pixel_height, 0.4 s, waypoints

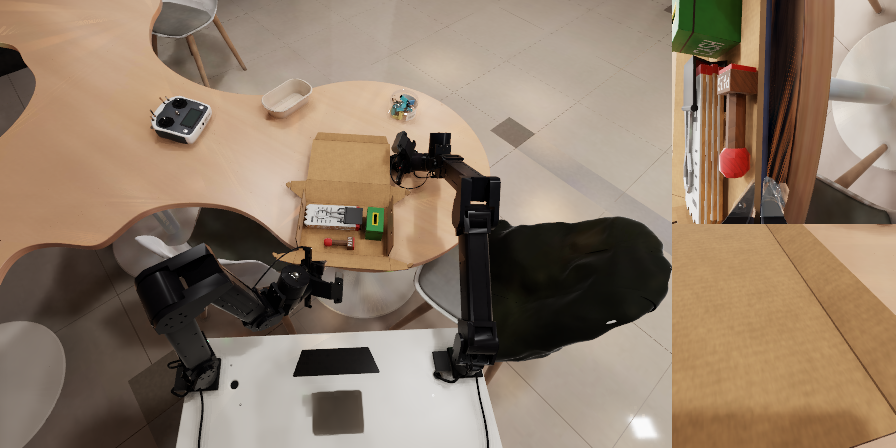R 163 861 775, -86 36 36, 39 0 92, 0. L -29 844 400, 48 47 74, -4 85 -52, 2. Camera 875, 0 85 53, 100 -1 0

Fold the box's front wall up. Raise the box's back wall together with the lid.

R387152068521499499500 L323258043464500503498
